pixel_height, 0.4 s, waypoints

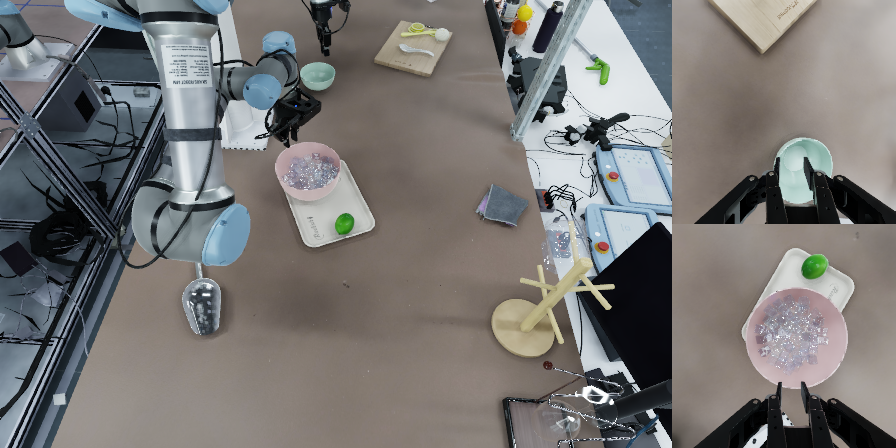R -136 856 902, 0 100 0, -63 0 -78, 32. L -41 895 1419, 8 96 -25, 26 -27 -93, 38. Camera 1005, 0 82 57, 100 0 0

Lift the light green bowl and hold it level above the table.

R298150133498479517499 L314052097500500500501
